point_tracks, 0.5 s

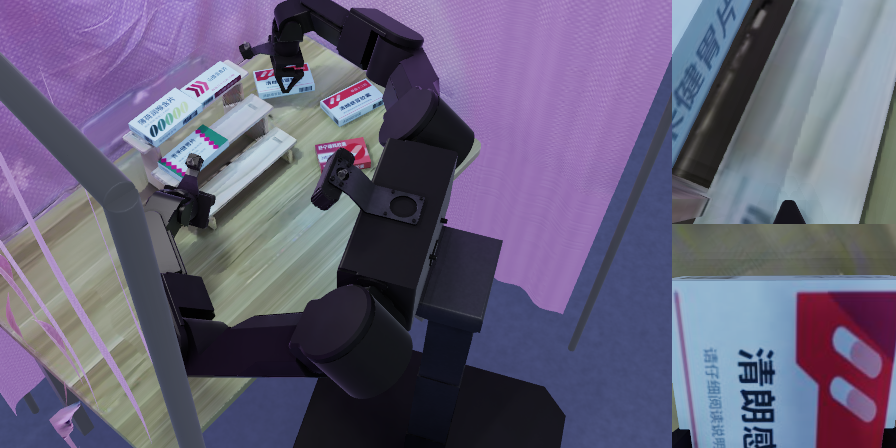R -124 -339 1966, -13 63 76, -23 -77 60, 69. L -278 -42 1741, 22 -9 97, 95 26 -19, 0. Base. Camera 1423, 0 -60 -80
0: (287.2, 38.0, 1.875)
1: (286.5, 91.9, 1.940)
2: (279.3, 66.7, 1.993)
10: (178.4, 207.8, 1.625)
11: (206.2, 205.0, 1.739)
12: (197.4, 202.5, 1.743)
base: (0.000, 0.000, 0.000)

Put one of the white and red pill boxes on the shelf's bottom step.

0: (299.1, 31.1, 1.824)
1: (297.8, 85.6, 1.894)
2: (288.4, 60.1, 1.942)
10: (178.4, 209.8, 1.628)
11: (205.8, 208.2, 1.743)
12: (196.9, 205.8, 1.747)
base: (0.000, 0.000, 0.001)
